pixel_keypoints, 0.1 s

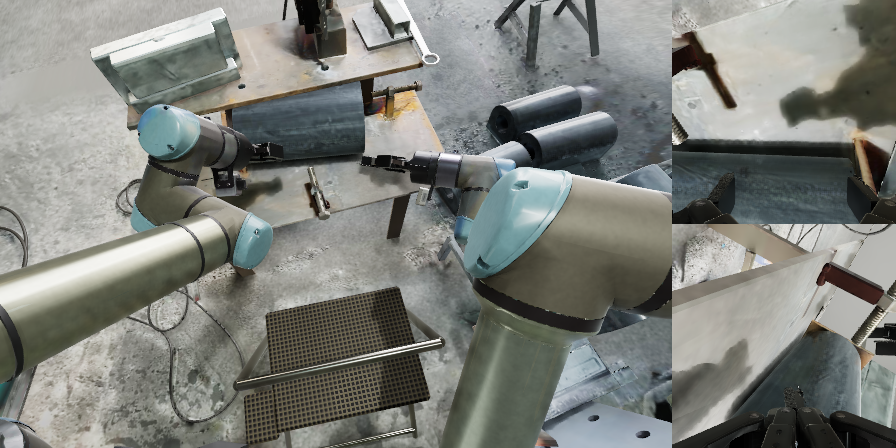R 76 -154 835, -92 -18 36, -37 4 -93, 0. L -173 -149 776, 21 -7 98, -98 5 21, 87. Camera 730, -5 -45 -89

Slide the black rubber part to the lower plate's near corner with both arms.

R577415502531407502528405502 L398391500402406501448399499
